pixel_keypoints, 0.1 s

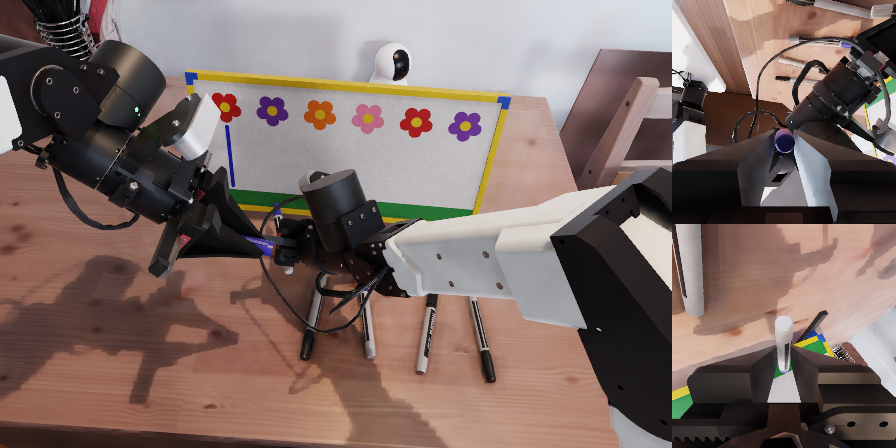R -72 28 665, -54 -2 84, -83 -15 -54, 12. L -84 21 466, 73 50 45, 0 -67 74, 15. Camera 586, 3 -65 -76

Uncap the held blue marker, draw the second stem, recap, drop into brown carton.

R494535512456528505444526515 L305432500418521488415541512
